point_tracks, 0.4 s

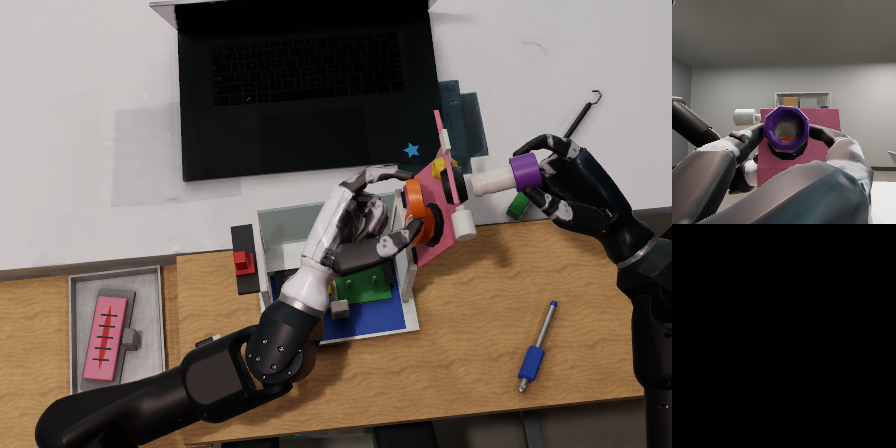R 193 -50 893, -85 -6 -52, -16 -92 37, 33, tips 10 90 163, 11 145 178, -5 100 117, -19 108 113, -38 117 111. L 78 -22 919, 92 -22 -32, -18 -97 13, 40, tips 10 98 159, 11 161 162, 26 112 111, 34 109 111, 57 108 108. Camera 1117, 0 -37 -93
0: (607.1, 184.7, 0.956)
1: (531.9, 198.0, 0.884)
2: (519.8, 151.6, 0.903)
3: (0.010, 0.090, 0.163)
4: (0.011, 0.145, 0.178)
5: (-0.005, 0.100, 0.117)
6: (-0.019, 0.108, 0.113)
7: (-0.038, 0.117, 0.111)
10: (305.6, 227.6, 0.957)
11: (404.7, 175.4, 0.923)
12: (415.7, 230.7, 0.915)
13: (0.010, 0.098, 0.159)
14: (0.011, 0.161, 0.162)
15: (0.026, 0.112, 0.111)
16: (0.034, 0.109, 0.111)
17: (0.057, 0.108, 0.108)

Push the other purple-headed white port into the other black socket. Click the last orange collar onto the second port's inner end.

0: (607.0, 184.7, 0.956)
1: (528.0, 183.5, 0.890)
2: (523.3, 165.8, 0.897)
10: (315.0, 224.8, 0.954)
11: (416.4, 188.2, 0.912)
12: (420.6, 206.9, 0.910)
